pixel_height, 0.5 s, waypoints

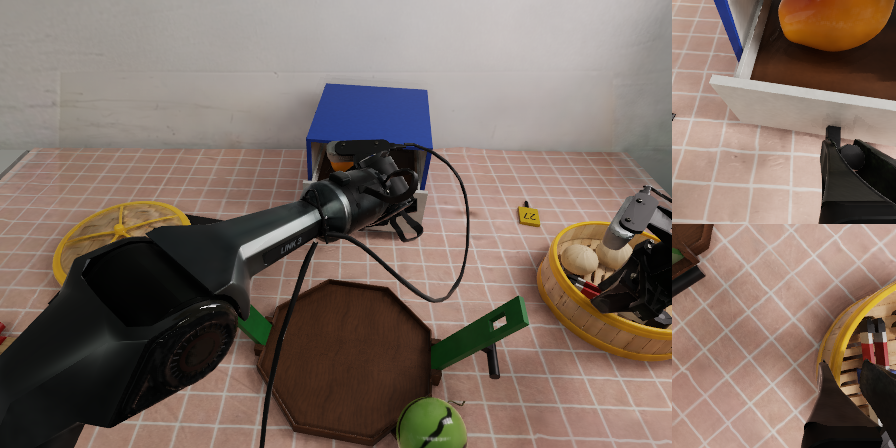R 360 417 326, -29 92 26, 68 0 73, 27. L 47 420 495, -2 73 68, 100 0 3, 17. Camera 510, 1 67 74, 100 -1 0

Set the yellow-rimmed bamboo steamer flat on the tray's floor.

R619305087497504498501 L363197091501501501485
